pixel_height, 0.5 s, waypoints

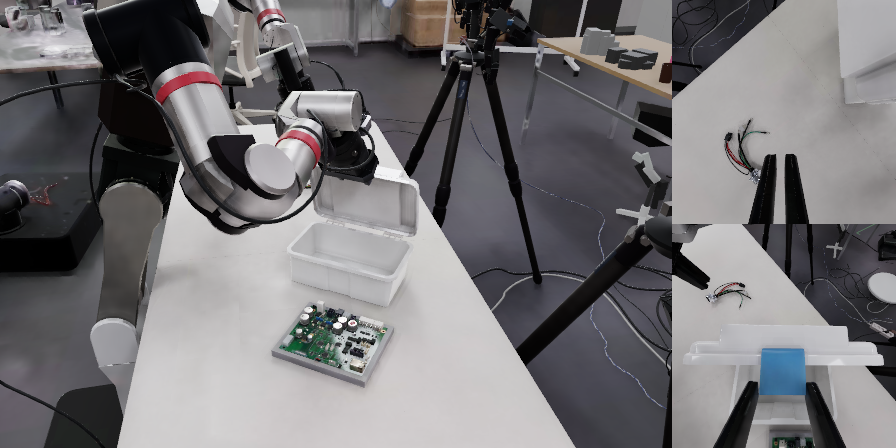R 39 497 1023, 26 79 56, 91 0 -42, 47. L -43 552 1294, 34 94 -8, -46 9 -88, 6. Camera 749, 0 51 86, 100 0 0

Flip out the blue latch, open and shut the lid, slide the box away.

R355176255501500500493 L321150187499488505513
